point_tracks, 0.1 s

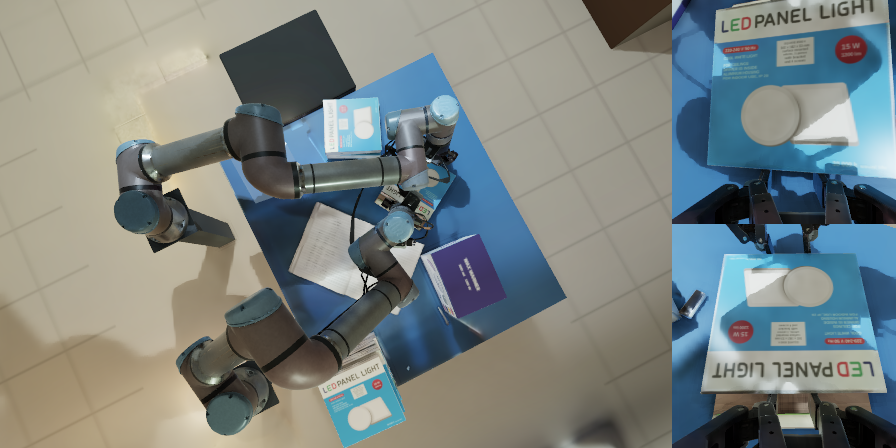R 217 -49 1405, 18 -19 96, 83 55 -5, 34. L 323 -215 1420, 13 28 95, -83 -50 25, 45. Camera 1420, 0 -10 -100
0: (401.4, 215.4, 1.289)
1: (395.7, 204.5, 1.406)
2: (409.6, 213.5, 1.403)
10: (437.5, 142.2, 1.306)
11: (425.2, 154.3, 1.428)
12: (442.7, 163.5, 1.412)

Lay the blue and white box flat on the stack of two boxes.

0: (402.3, 214.0, 1.266)
1: (396.5, 203.0, 1.383)
2: (410.7, 212.2, 1.380)
10: (439.2, 140.0, 1.279)
11: (426.8, 152.6, 1.402)
12: (444.5, 161.9, 1.385)
